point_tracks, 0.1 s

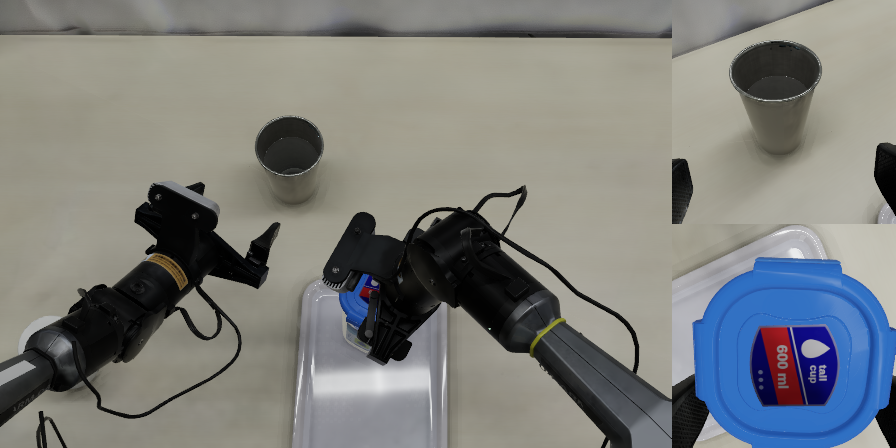R 65 87 850, -16 30 94, 46 -82 34, 87. L -122 -12 902, 41 -50 76, 87 45 -18, 98. Camera 994, 0 -37 -93
0: (422.9, 277.5, 0.737)
1: (373.3, 344.1, 0.833)
2: (415.0, 262.2, 0.868)
10: (174.6, 268.6, 0.810)
11: (276.0, 236.4, 0.891)
12: (190.9, 191.7, 0.913)

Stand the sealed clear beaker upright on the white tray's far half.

0: (422.8, 279.5, 0.744)
1: (382.0, 337.1, 0.843)
2: (412.3, 276.0, 0.870)
10: (174.6, 268.3, 0.810)
11: (276.2, 236.3, 0.891)
12: (190.7, 191.3, 0.912)
